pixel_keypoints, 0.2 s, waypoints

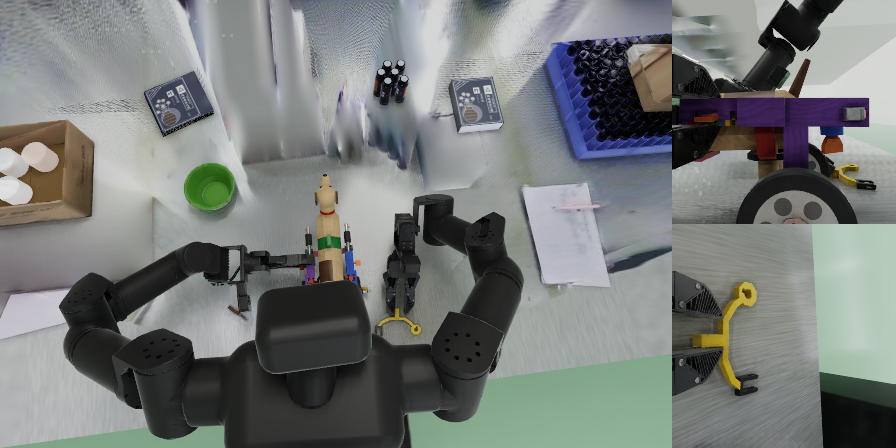R 173 240 1186, 0 96 29, -100 0 0, 29. L -67 97 1112, 100 -5 1, 0 25 97, 23. Camera 1224, -1 -30 -96

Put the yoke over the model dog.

R563569501565628500557628500 L430558500475556490474554510
